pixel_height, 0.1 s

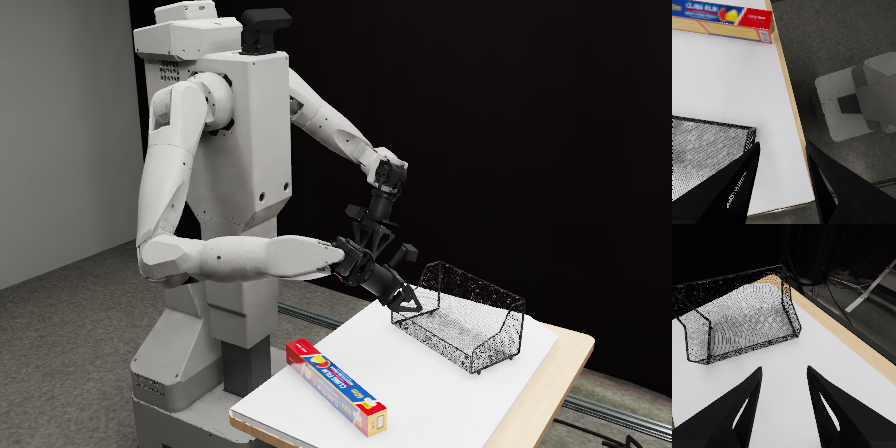R 171 675 1336, 75 62 22, 28 0 -96, 54. L 83 669 1632, -30 91 -30, -67 3 74, 54. Base. Camera 871, 0 34 94, 100 0 0

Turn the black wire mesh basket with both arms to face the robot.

R412303195500500500499 L367250202500500500499 B508505500
